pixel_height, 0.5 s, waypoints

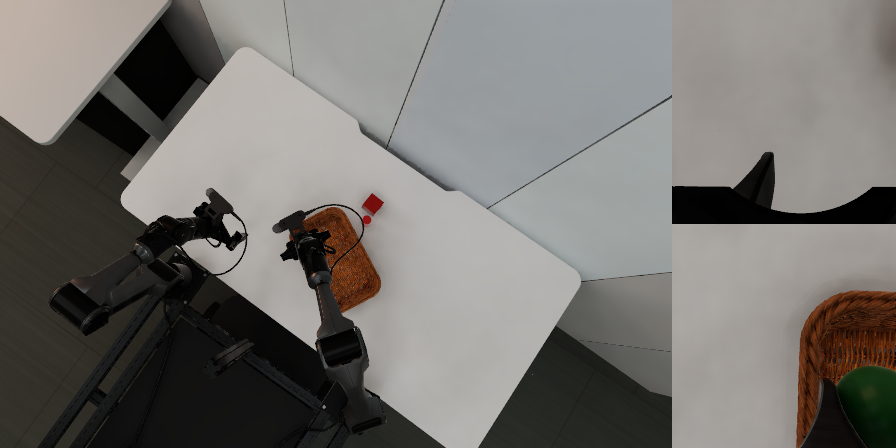R -89 1285 141, -11 97 22, 89 -1 46, 44. L -292 1249 186, 38 90 19, 73 -17 -66, 100. Camera 1403, 0 99 15, 100 0 0

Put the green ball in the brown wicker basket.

R343267118490499496493 L273213126466527496500
